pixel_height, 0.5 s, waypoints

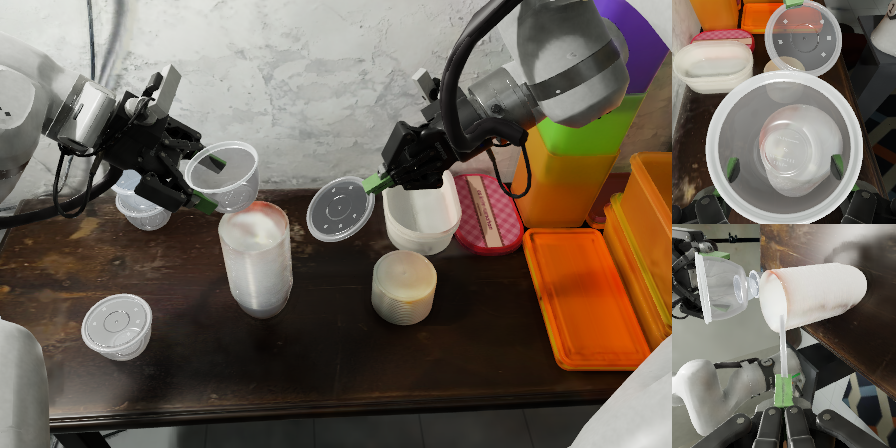R 54 548 565, -84 50 -23, 49 87 11, 1. L -164 567 580, 78 63 -1, 1 -3 -100, 78. Camera 829, 0 74 67, 100 -1 0

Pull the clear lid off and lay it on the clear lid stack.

R409213229502500501499 L236197257503521498467
